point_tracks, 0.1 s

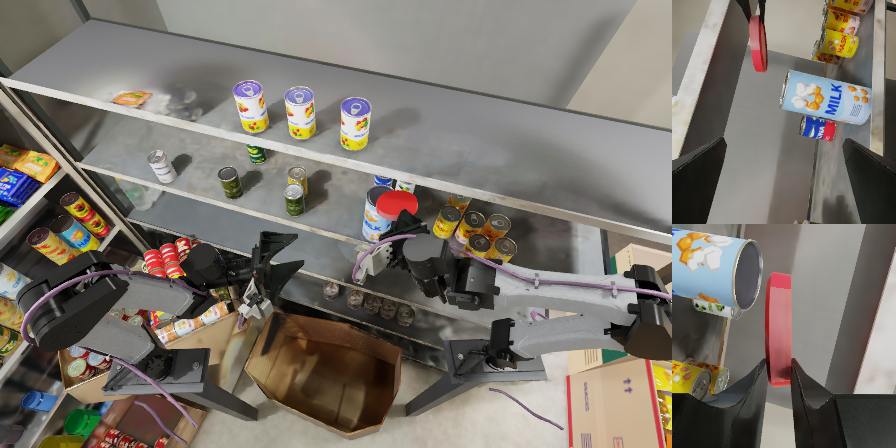R 148 -13 774, -35 -59 73, -13 -74 -66, 16. L -91 65 792, 99 -13 1, 9 71 70, 87. Camera 1199, 0 -55 -83
0: (432.8, 253.3, 0.687)
1: (402.8, 224.0, 0.786)
2: (402.8, 211.6, 0.761)
10: (243.1, 259.5, 0.791)
11: (299.6, 267.5, 0.829)
12: (291.7, 236.3, 0.755)

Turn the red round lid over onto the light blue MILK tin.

0: (430.8, 251.9, 0.688)
1: (400.8, 220.0, 0.781)
2: (400.8, 213.2, 0.768)
10: (242.4, 262.6, 0.800)
11: (297.9, 271.9, 0.839)
12: (291.4, 240.2, 0.768)
